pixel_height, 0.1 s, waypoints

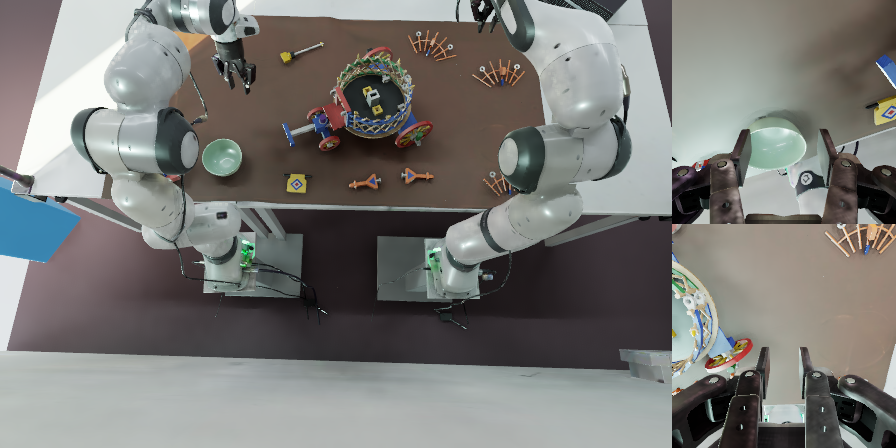R 406 767 751, 5 100 -2, 100 -5 -2, 26. L -305 948 691, -3 95 -32, 91 -11 -41, 54. Camera 1142, 0 97 25, 100 0 0

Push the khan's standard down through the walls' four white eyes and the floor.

R486027376500500500499 L228086186498506500501
